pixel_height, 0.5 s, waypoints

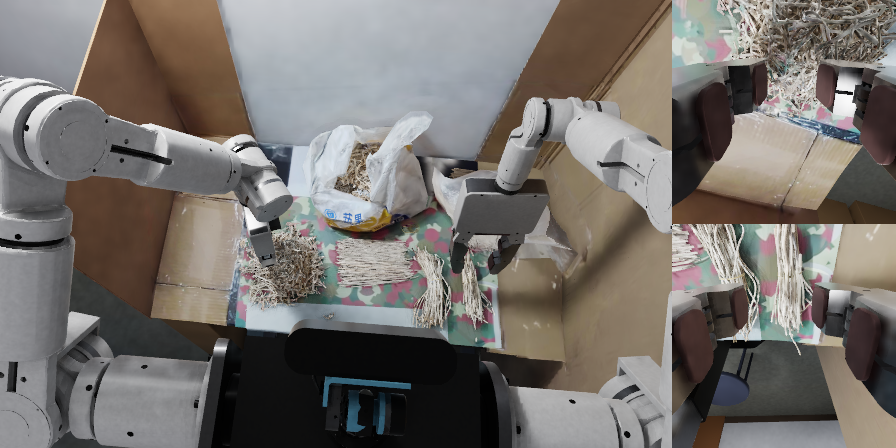R 333 1135 361, 3 97 -23, 100 -4 -6, 70. L -145 1179 415, -1 100 0, 23 0 -97, 56. Camera 1266, 2 93 38, 100 -2 0

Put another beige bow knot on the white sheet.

R475266132500500500499 L266249087500500500499
